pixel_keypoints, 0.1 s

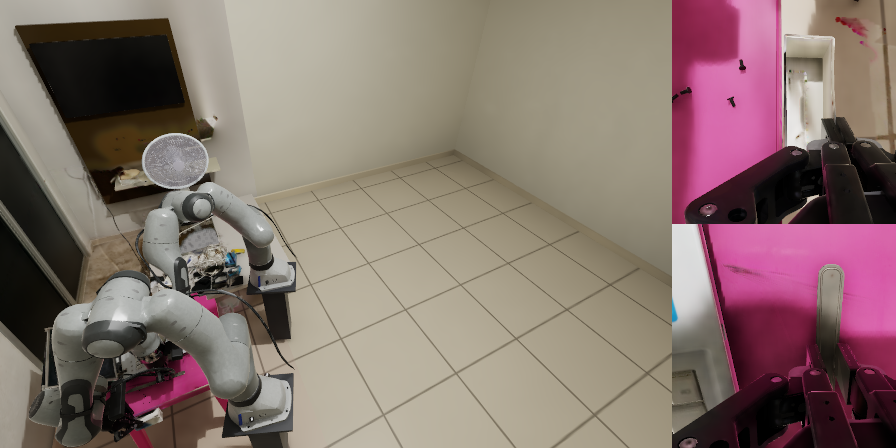R -640 579 1248, 2 78 62, 39 57 -73, 13. L -689 699 1143, 41 59 69, 41 56 -72, 2. Camera 1240, 0 -79 -62

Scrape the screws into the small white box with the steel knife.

R322706494333727491333733499 L274788501304800505304794498
